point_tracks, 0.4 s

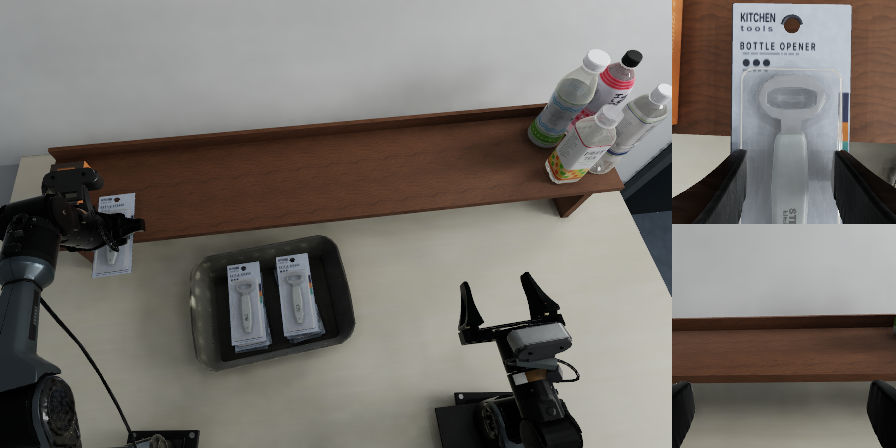R 261 102 695, -17 -88 44, 98 -13 12, 100. L -406 19 772, -9 11 99, 99 -13 10, 46. Camera 902, 2 -45 -89
0: (523.9, 362.5, 0.643)
1: (461.9, 292.2, 0.688)
2: (531.3, 281.2, 0.703)
10: (75.9, 227.8, 0.653)
11: (129.0, 231.9, 0.775)
12: (91.0, 236.8, 0.769)

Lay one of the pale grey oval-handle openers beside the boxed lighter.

0: (524.0, 362.5, 0.643)
1: (461.9, 292.2, 0.688)
2: (531.3, 281.2, 0.703)
10: (67.0, 221.2, 0.652)
11: (120.5, 225.9, 0.774)
12: (86.3, 229.9, 0.769)
